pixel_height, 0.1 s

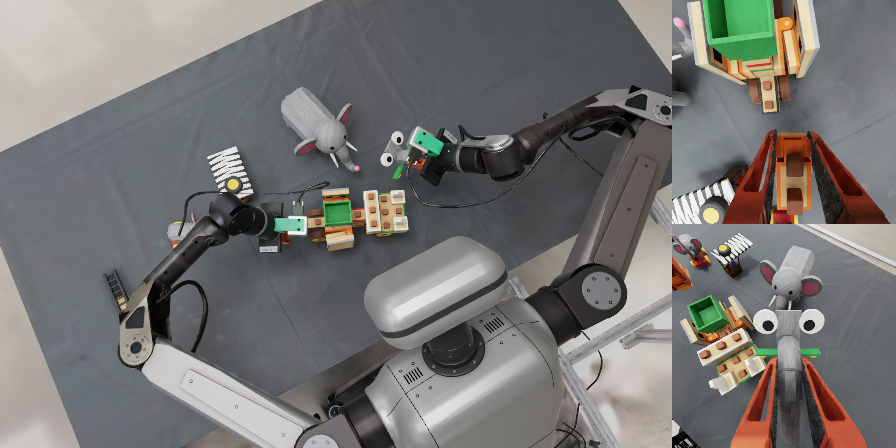R 170 1050 365, -56 77 30, 44 -2 90, 23. L -119 1149 222, 36 93 2, -2 3 -100, 31. Camera 1281, 0 98 21, 100 0 0

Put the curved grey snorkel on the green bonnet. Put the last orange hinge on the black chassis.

R415161236501494494487 L289226136498497501487
